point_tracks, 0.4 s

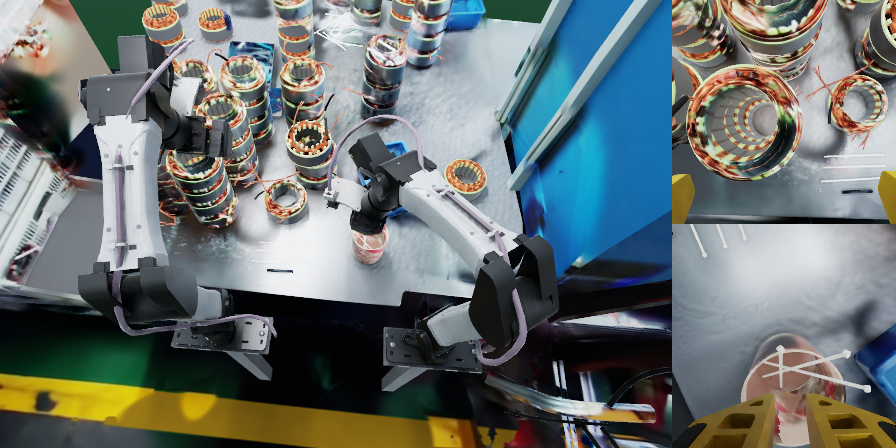R 55 -8 832, -24 31 92, 35 -86 38, 14. L -264 -152 715, 1 1 100, 100 7 -1, 94. Camera 878, 2 -48 -88
0: (380.1, 200.2, 0.721)
1: (358.7, 227.3, 0.825)
2: (363.8, 213.8, 0.838)
10: (165.6, 125.2, 0.595)
11: (225.1, 144.6, 0.714)
12: (164.4, 140.2, 0.715)

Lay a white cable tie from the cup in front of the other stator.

0: (367.5, 199.4, 0.745)
1: (350.6, 230.2, 0.845)
2: (354.8, 217.2, 0.860)
10: (165.6, 125.1, 0.595)
11: (225.1, 144.6, 0.714)
12: (164.4, 140.2, 0.715)
